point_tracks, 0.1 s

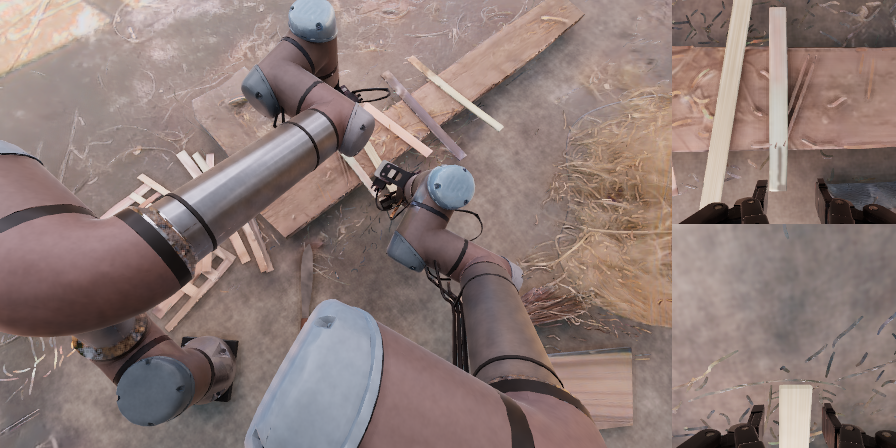R 159 -79 833, -12 -6 99, -89 45 -8, 49. L -25 -250 796, 4 24 97, -81 57 -11, 42. Camera 837, -4 -25 -97
0: (412.4, 192.3, 0.714)
1: (407.2, 188.3, 0.835)
2: (384.5, 199.9, 0.830)
10: (322.3, 95.0, 0.679)
11: (316.1, 131.9, 0.792)
12: (336.1, 118.9, 0.799)

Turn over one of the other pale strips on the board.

0: (412.4, 192.3, 0.714)
1: (406.5, 188.7, 0.835)
2: (385.3, 199.5, 0.830)
10: (322.2, 94.8, 0.679)
11: (315.8, 131.9, 0.792)
12: (336.3, 118.5, 0.799)
